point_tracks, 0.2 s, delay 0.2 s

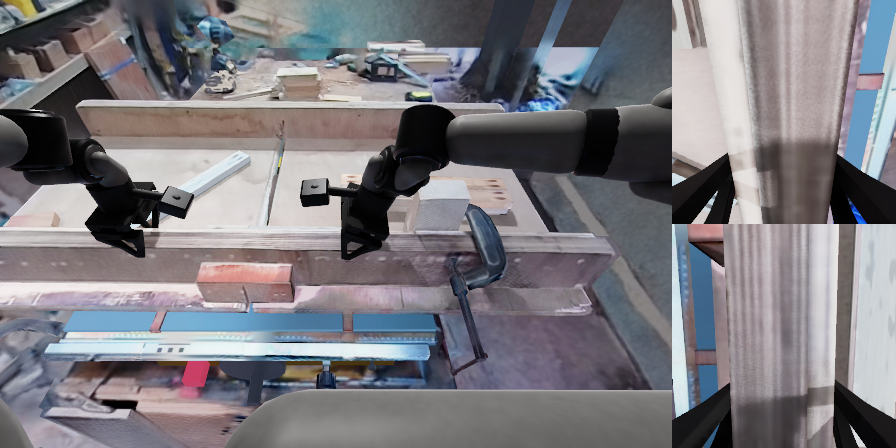R 20 33 583, -34 66 67, 1 -71 70, 53. L -336 29 584, 1 70 71, -2 71 -70, 54. Base. Camera 536, 0 -70 -72
0: (376.3, 193.6, 0.502)
1: (347.7, 259.1, 0.557)
2: (347.2, 227.6, 0.609)
10: (111.8, 187.1, 0.498)
11: (136.0, 256.6, 0.558)
12: (153.6, 225.3, 0.610)
base: (0.000, 0.000, 0.000)

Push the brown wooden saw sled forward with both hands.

0: (375.5, 185.3, 0.516)
1: (347.6, 248.3, 0.574)
2: (347.2, 221.5, 0.620)
10: (117.4, 179.6, 0.512)
11: (141.3, 246.5, 0.575)
12: (156.3, 219.6, 0.621)
